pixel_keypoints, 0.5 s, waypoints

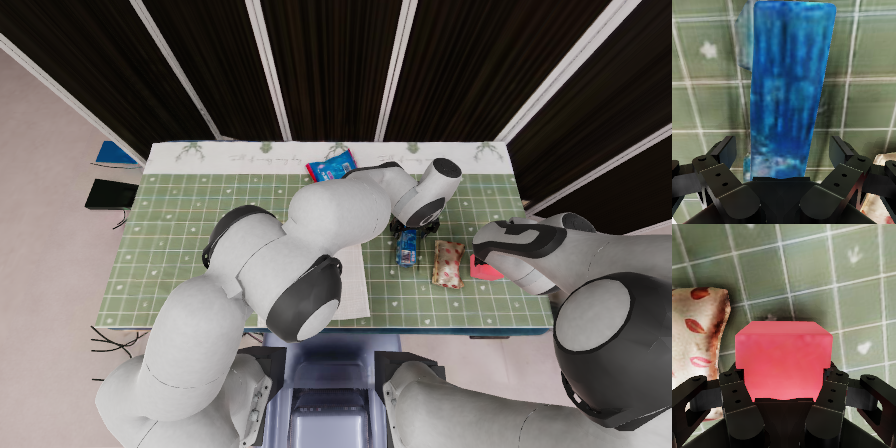R 479 129 817, 0 37 93, 98 18 -7, 56. L 246 37 879, -3 51 86, 100 4 1, 85. Camera 855, 0 -37 -93

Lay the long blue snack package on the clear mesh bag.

R676546500646560498658563501 L583490505587518503559518505
